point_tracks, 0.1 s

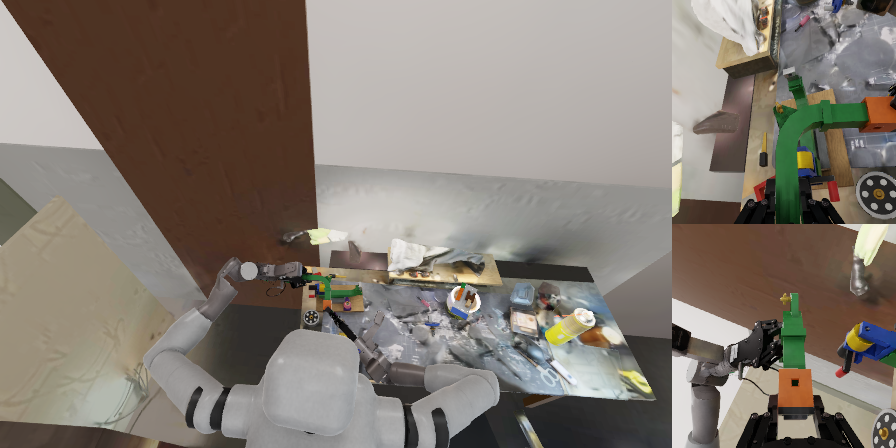R -25 320 1094, -68 -67 30, 9 33 94, 31. L -104 206 1133, 76 22 61, -2 95 -32, 20. Camera 1193, 2 -65 -76
0: (351.9, 335.9, 1.058)
1: (328.5, 310.1, 1.070)
2: (330.0, 310.8, 1.118)
10: (281.3, 274.0, 1.061)
11: (308.4, 283.1, 1.127)
12: (309.0, 272.6, 1.140)

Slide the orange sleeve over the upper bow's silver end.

0: (352.0, 333.5, 1.061)
1: (328.9, 307.7, 1.074)
2: (330.3, 308.4, 1.119)
10: (281.3, 274.0, 1.061)
11: (308.5, 281.3, 1.129)
12: (308.9, 274.3, 1.138)
